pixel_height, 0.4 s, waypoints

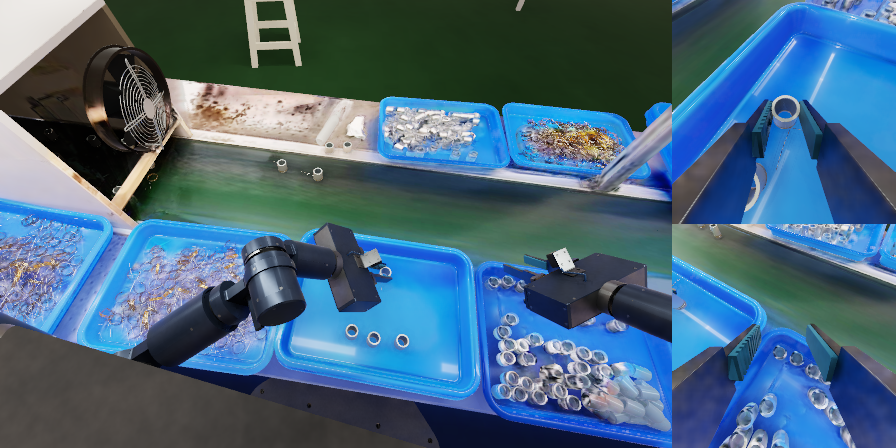R 363 566 264, -28 71 65, 92 0 39, 43. L 105 631 276, 68 70 21, 31 -1 -95, 24. Base. Head 14 57. Camera 675, 1 85 53, 100 -1 0

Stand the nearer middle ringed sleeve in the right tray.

R520265110500500500499 L383273043500500500497 B500500500
